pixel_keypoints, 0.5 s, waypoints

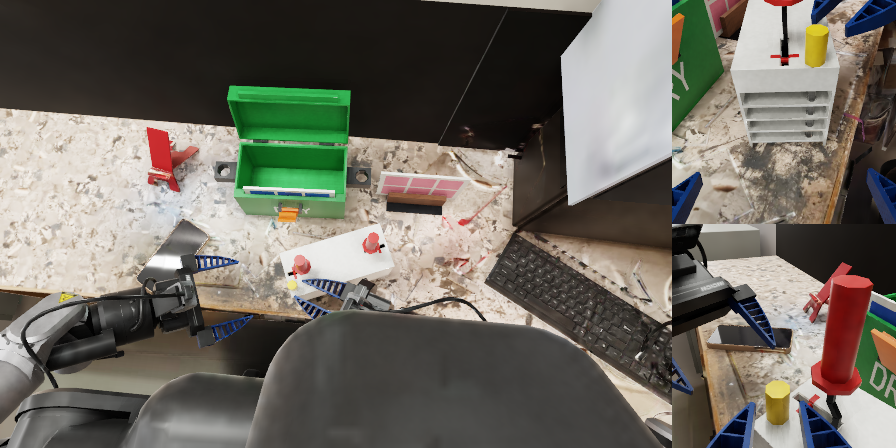R -52 119 773, -88 -34 34, 43 -87 24, 26. L -181 124 818, 87 -15 47, 30 92 -25, 102. Camera 914, 0 -26 -97

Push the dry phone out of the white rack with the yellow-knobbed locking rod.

R520637510454612509467578509 L336623500411649499395552501
